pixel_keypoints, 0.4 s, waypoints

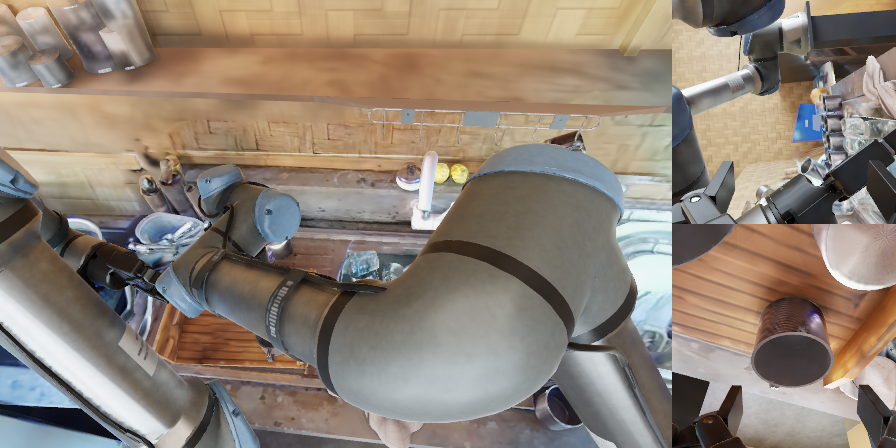R -133 194 801, 19 87 45, 94 -29 16, 78. L -274 122 702, 93 31 -20, 2 50 87, 88. Camera 870, -5 -58 -82

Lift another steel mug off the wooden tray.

R427532568427609581464565605 L288569500355617497334587503
